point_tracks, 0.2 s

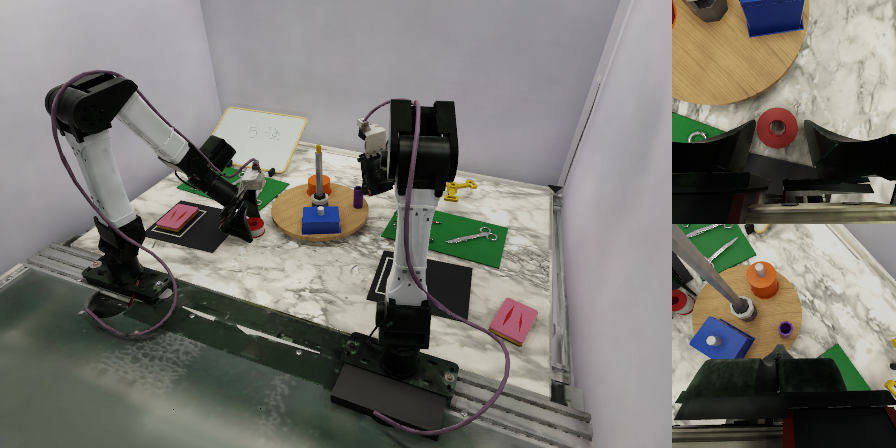R 71 -88 1077, -47 1 88, 83 -32 45, 0. L -210 6 1093, 76 56 32, -9 59 -80, 81. Camera 673, 0 -80 -59
0: (392.4, 184.6, 0.971)
1: (361.2, 190.0, 1.072)
2: (367.6, 187.7, 1.081)
10: (213.4, 199.3, 1.054)
11: (248.6, 238.7, 1.052)
12: (258.3, 215.2, 1.134)

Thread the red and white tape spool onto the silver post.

0: (392.4, 184.5, 0.971)
1: (361.2, 189.9, 1.072)
2: (367.6, 187.7, 1.081)
10: (213.0, 199.0, 1.055)
11: (248.2, 238.4, 1.054)
12: (257.8, 214.6, 1.135)
